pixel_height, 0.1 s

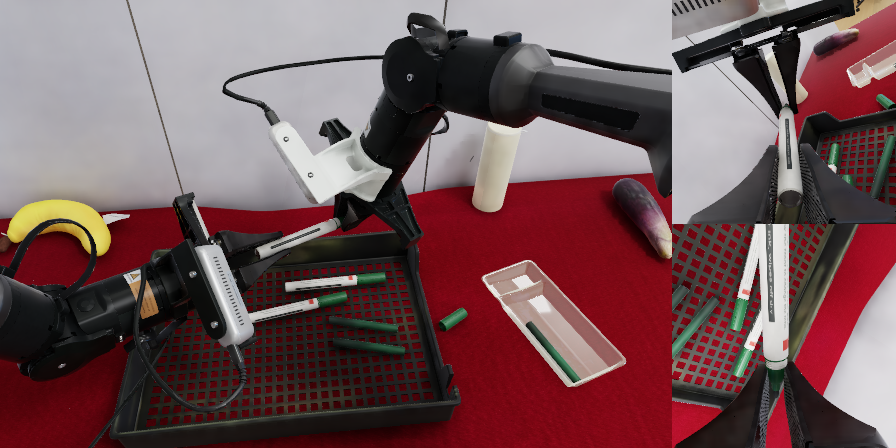R 2 408 444, -31 92 22, -52 -36 77, 9. L -77 399 387, 79 16 59, 40 60 -69, 13. Camera 570, -2 69 73, 100 3 0

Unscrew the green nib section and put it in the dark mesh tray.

R348217162500500500491 L274249171447491460487
